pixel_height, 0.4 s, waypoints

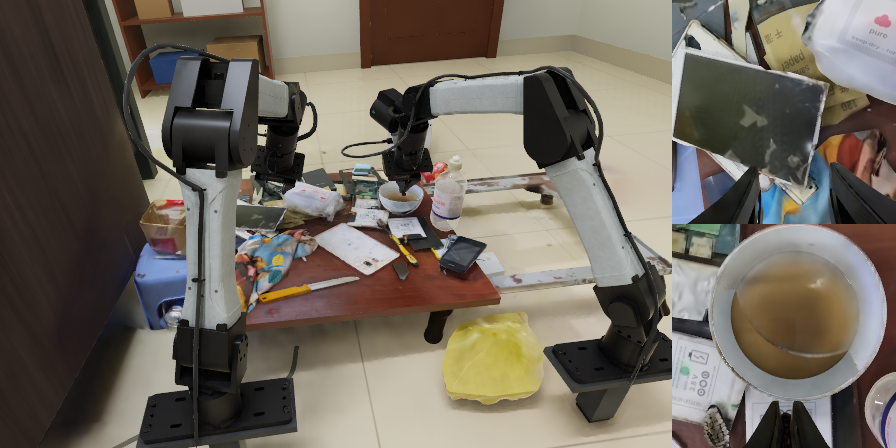R 154 449 873, 1 92 40, 100 -5 8, 7. L -133 424 822, -20 88 43, 98 22 2, 36. Camera 548, 0 53 85, 100 0 0

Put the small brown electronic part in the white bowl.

R400189064507531502493 L297201096517527572483
